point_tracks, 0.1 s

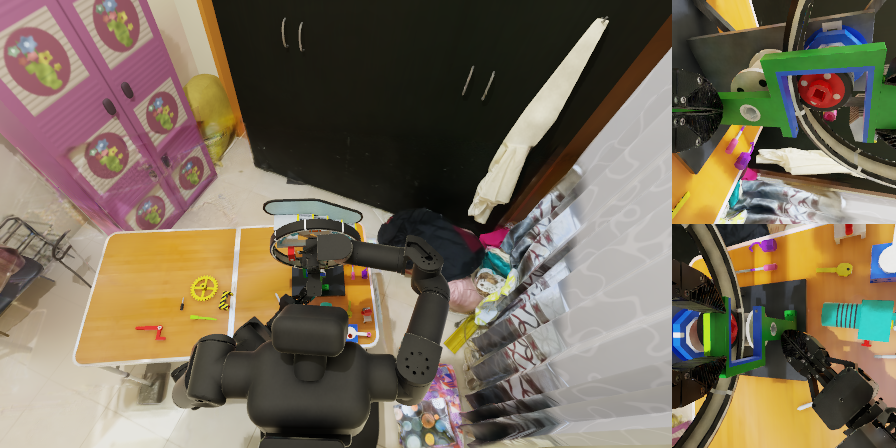R -79 153 1372, -4 25 97, -100 2 -5, 43. L -88 259 1499, 59 -51 63, 79 53 -31, 0. Camera 1521, 2 -52 -85
0: (314.2, 259.9, 1.256)
1: (323.2, 264.8, 1.373)
2: (306.1, 265.3, 1.370)
10: (294.9, 306.9, 1.424)
11: (316.2, 289.1, 1.496)
12: (312.4, 286.2, 1.502)

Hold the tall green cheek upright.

0: (314.2, 260.1, 1.256)
1: (326.4, 264.9, 1.374)
2: (303.0, 265.6, 1.370)
10: (294.7, 306.2, 1.424)
11: (315.9, 288.3, 1.496)
12: (312.0, 285.4, 1.502)
